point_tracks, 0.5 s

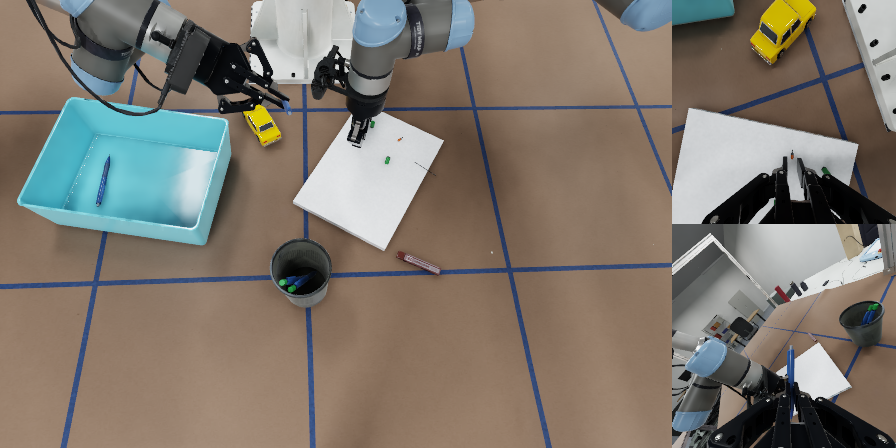R -92 -207 718, 83 37 42, -52 79 34, 9. L 49 -182 927, -5 41 91, 31 -86 40, 20. Camera 802, 5 -41 -91
0: (211.4, 61.6, 0.668)
1: (284.5, 91.5, 0.713)
2: (276.1, 107.2, 0.723)
10: (365.1, 101.4, 0.818)
11: (361.8, 131.5, 0.935)
12: (356.3, 146.1, 0.919)

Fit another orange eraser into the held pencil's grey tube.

0: (211.4, 61.5, 0.668)
1: (283.2, 93.9, 0.715)
2: (277.4, 104.7, 0.721)
10: (363.9, 103.5, 0.824)
11: (360.7, 133.1, 0.941)
12: (355.2, 147.8, 0.925)
